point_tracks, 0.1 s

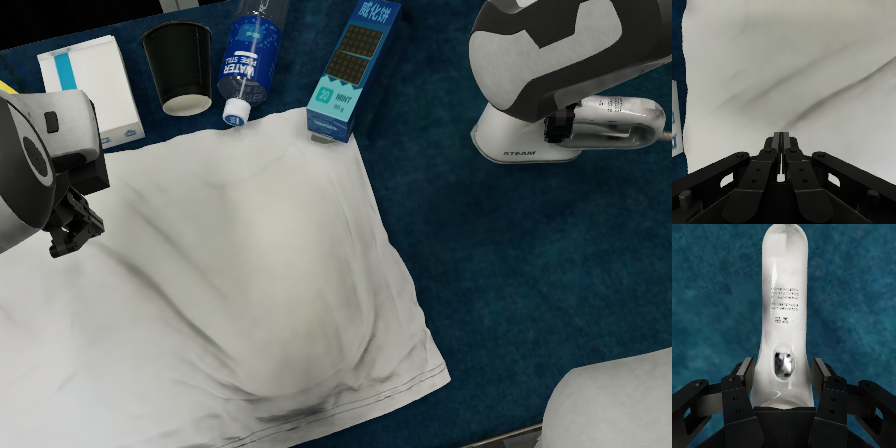R 244 -127 870, 18 43 88, -12 90 -42, 50. L -264 -1 832, 16 36 92, 28 88 -39, 1. Camera 849, 0 -40 -92
0: (563.6, 40.8, 0.764)
1: (555.0, 83.7, 0.885)
2: (555.0, 136.3, 0.856)
10: (28.6, 176.8, 0.721)
11: (89.3, 232.1, 0.828)
12: (86.1, 214.4, 0.836)

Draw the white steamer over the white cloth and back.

0: (565.1, 25.8, 0.740)
1: (555.0, 85.6, 0.854)
2: (555.1, 108.7, 0.841)
10: (28.5, 176.6, 0.721)
11: (89.1, 231.3, 0.828)
12: (86.2, 214.7, 0.836)
